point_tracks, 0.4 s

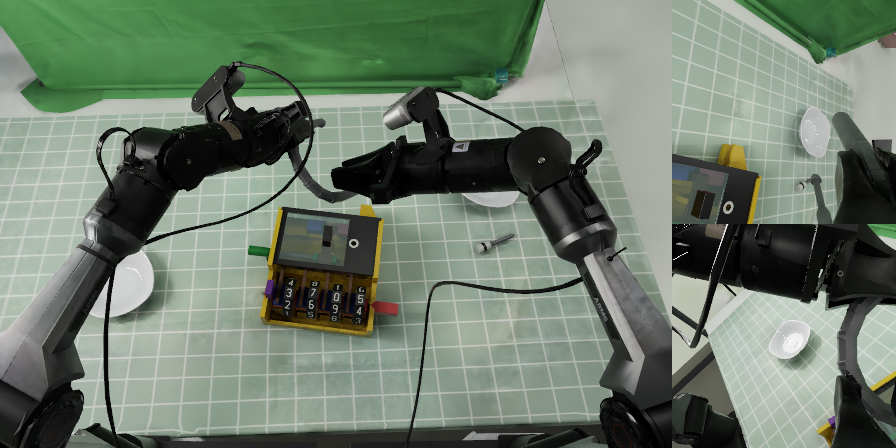R 13 -63 607, -87 0 48, 43 -46 78, 27. L -51 -128 668, 53 -28 80, 70 -38 -60, 14. Camera 860, 0 -44 -90
0: (441.9, 167.2, 0.548)
1: (338.9, 180.2, 0.588)
2: (354.4, 166.0, 0.625)
10: (237.3, 143.1, 0.573)
11: (306.6, 123.8, 0.658)
12: (290.5, 136.0, 0.679)

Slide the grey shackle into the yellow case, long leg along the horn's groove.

0: (443.0, 171.1, 0.530)
1: (339.7, 189.1, 0.578)
2: (353.8, 165.2, 0.607)
10: (235.9, 144.8, 0.571)
11: (302.4, 128.6, 0.661)
12: (293.0, 136.4, 0.673)
